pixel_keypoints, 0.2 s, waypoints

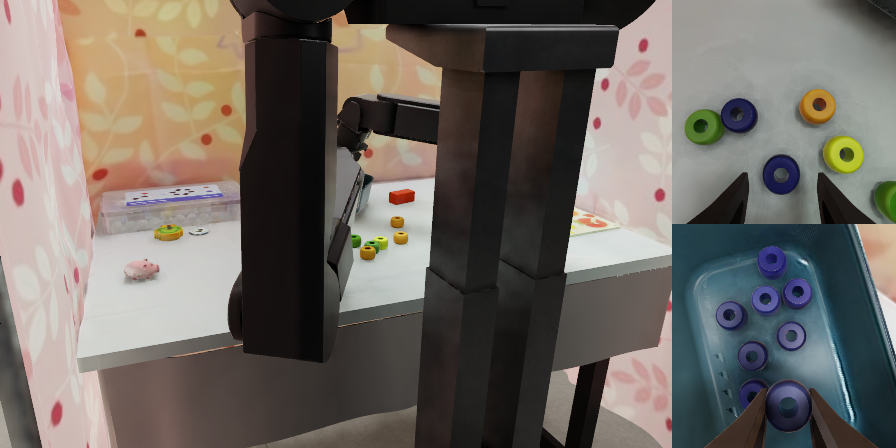R -15 -109 1224, -40 74 55, 55 -29 78, 26. L -50 8 995, -23 57 79, 92 -13 36, 43. Camera 391, 1 -94 -34

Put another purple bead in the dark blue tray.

R511372511489443513496438505 L485453508489511508454519506
